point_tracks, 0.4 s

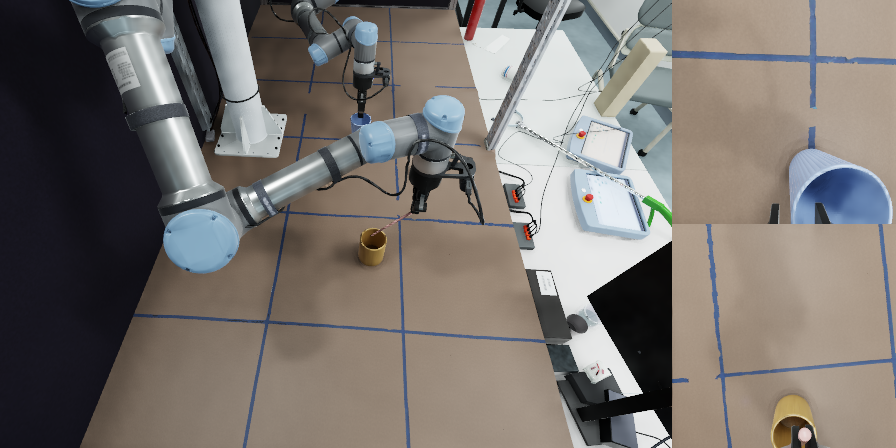R 207 -40 897, 1 56 83, -17 81 -55, 7. L 100 -449 1389, 0 65 76, -7 76 -64, 32. Camera 1004, 0 -56 -83
0: (425.1, 177.6, 0.798)
1: (415.7, 204.6, 0.905)
2: (415.3, 212.9, 0.889)
10: (362.7, 84.2, 1.297)
11: (360.6, 116.2, 1.372)
12: (360.9, 109.2, 1.405)

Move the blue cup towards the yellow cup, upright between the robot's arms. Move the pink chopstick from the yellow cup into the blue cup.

0: (425.0, 177.6, 0.798)
1: (415.6, 205.6, 0.903)
2: (415.3, 211.7, 0.891)
10: (354.6, 53.4, 1.260)
11: (352.9, 90.2, 1.324)
12: (353.6, 79.4, 1.379)
